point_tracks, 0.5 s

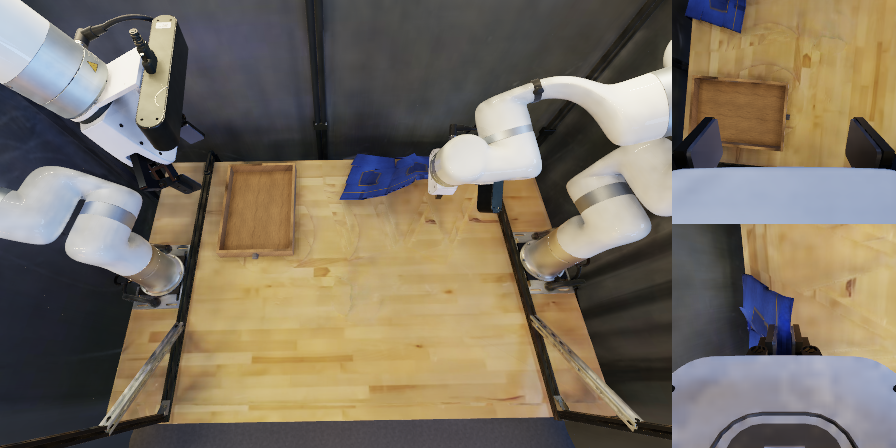R 247 -118 797, 14 -5 99, -3 100 5, 12. L -225 -97 517, 38 33 86, 11 91 -40, 89. Camera 890, -1 -43 -90
0: (444.6, 171.0, 0.678)
1: (435.4, 170.2, 0.796)
2: (434.8, 183.0, 0.798)
10: (126.8, 118.7, 0.414)
11: (195.0, 193.4, 0.496)
12: (199.1, 137.1, 0.539)

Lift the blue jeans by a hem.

0: (446.1, 175.1, 0.680)
1: (436.6, 176.1, 0.798)
2: (436.3, 184.1, 0.799)
